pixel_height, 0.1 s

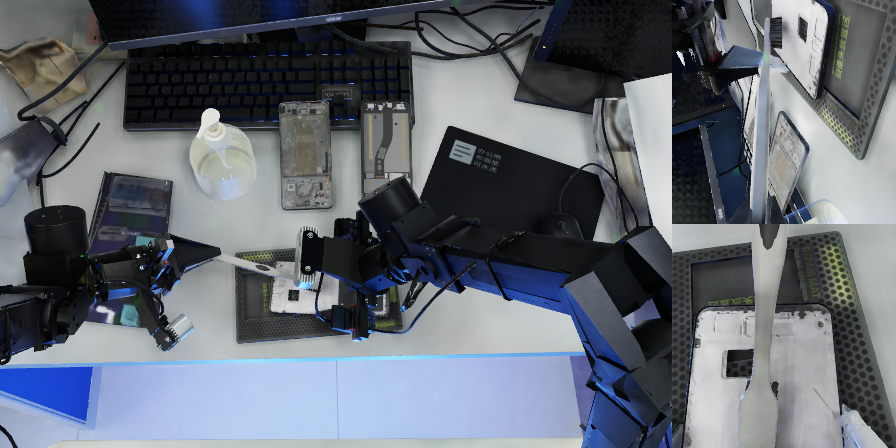R -5 849 273, -65 76 1, 4 2 100, 74. L -149 783 293, 86 37 35, -40 92 1, 7. Camera 866, 1 92 39, 100 -1 0

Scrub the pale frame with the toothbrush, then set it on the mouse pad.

R325286017500500500459 L206257075499498500493
